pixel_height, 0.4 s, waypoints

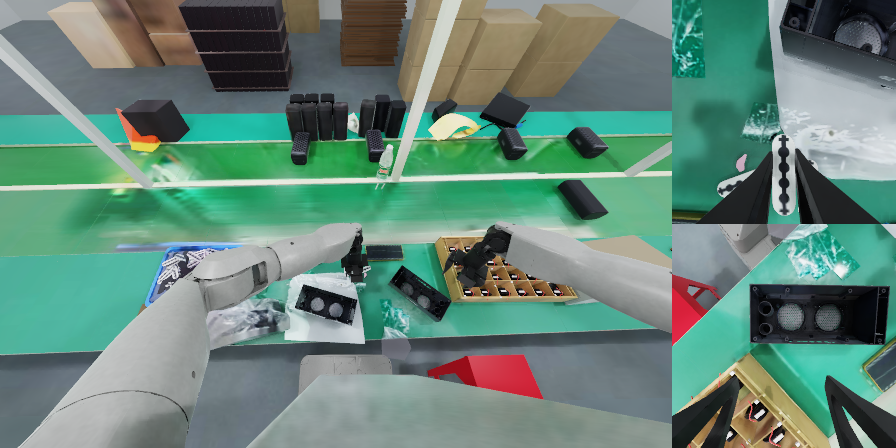R 416 728 239, -22 94 -26, -76 0 64, 75. L 78 854 290, 6 91 -41, -100 4 -5, 20. Base. Head 0 58. Camera 904, 0 84 54, 100 0 0

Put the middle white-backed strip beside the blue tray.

R455278177500500500502 L354275052500500500480 B500500500
